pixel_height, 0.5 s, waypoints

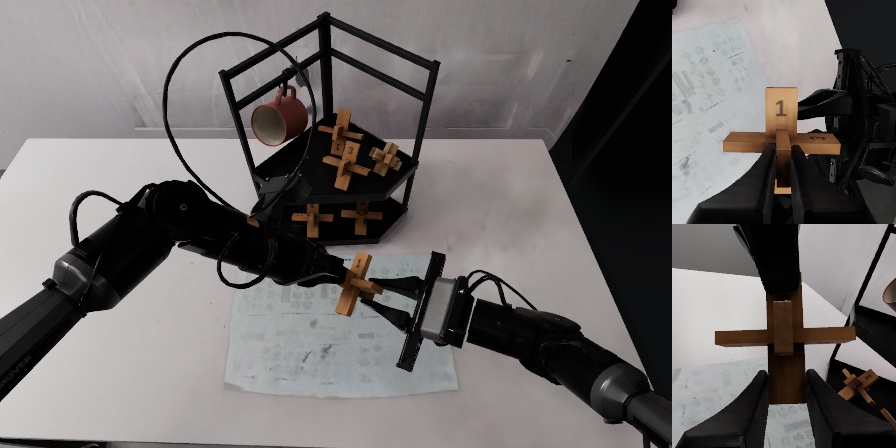R 51 501 225, -89 19 42, 36 -26 90, 24. L -7 449 232, 72 69 9, 65 -61 -44, 8. Camera 715, -1 82 57, 100 1 0

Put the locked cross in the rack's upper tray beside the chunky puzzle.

R376293213500500499521 L335272264499500500492
